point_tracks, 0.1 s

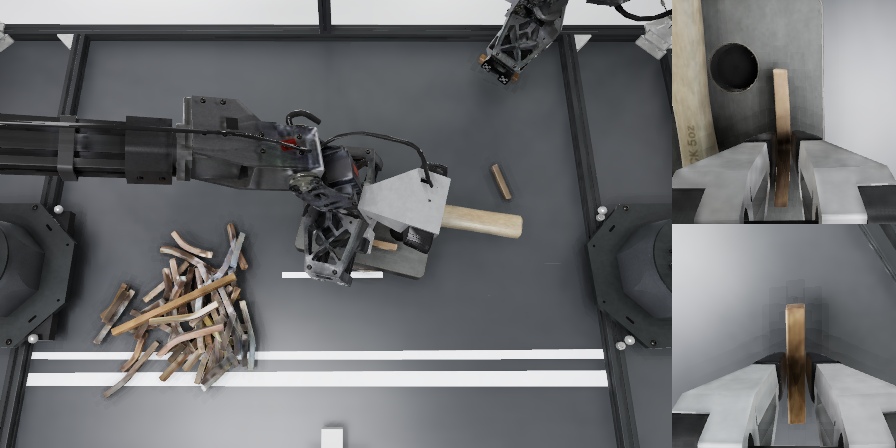R 262 -257 775, -11 22 97, 60 -76 24, 10. L 37 18 605, 31 36 88, -26 92 -29, 8. Camera 704, -1 -29 -96
0: (537.4, 17.5, 0.658)
1: (493.8, 71.0, 0.771)
2: (503.5, 58.4, 0.778)
10: (335.5, 199.8, 0.500)
11: (362.4, 248.8, 0.601)
12: (367.8, 228.4, 0.609)

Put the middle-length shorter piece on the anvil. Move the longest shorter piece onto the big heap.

0: (542.0, 2.4, 0.611)
1: (495.1, 57.7, 0.725)
2: (502.0, 48.6, 0.730)
10: (310.9, 198.3, 0.468)
11: (348.7, 245.7, 0.570)
12: (352.3, 229.9, 0.575)
